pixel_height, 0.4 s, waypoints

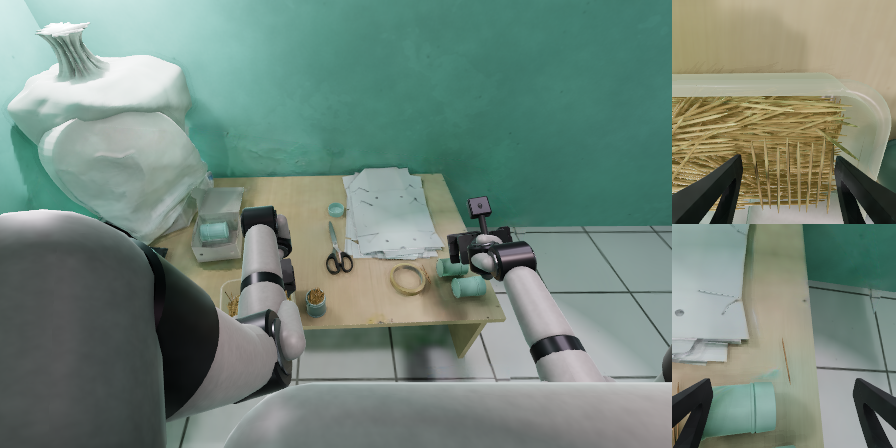R 333 612 530, 12 65 75, 98 -20 2, 89. L -146 686 425, 0 100 0, 98 0 19, 60. Base. Camera 733, 0 72 69, 100 0 0

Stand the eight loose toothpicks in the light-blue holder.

R472241121500500500500 L274294049501500500501
